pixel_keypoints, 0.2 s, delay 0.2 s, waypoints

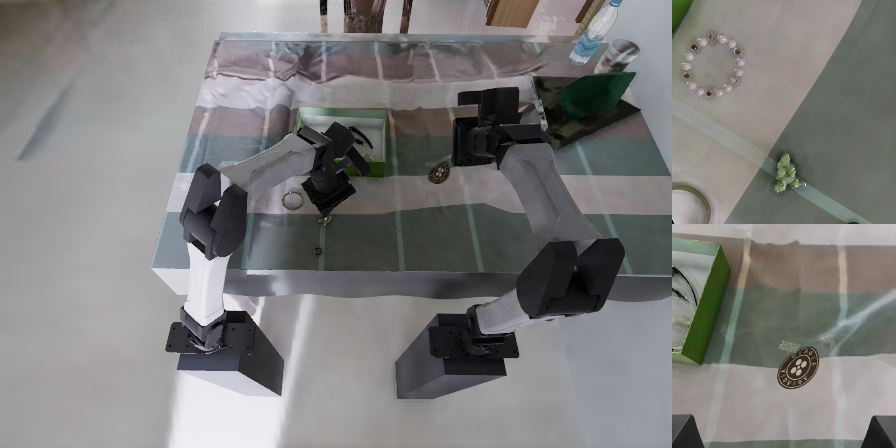R 292 -149 858, -6 -22 97, 100 -8 4, 30. L -45 -41 941, 17 38 91, 52 75 -41, 48. Camera 886, 0 -49 -87

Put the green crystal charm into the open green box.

R646410501612407500636404501 L472447506491495504475463507
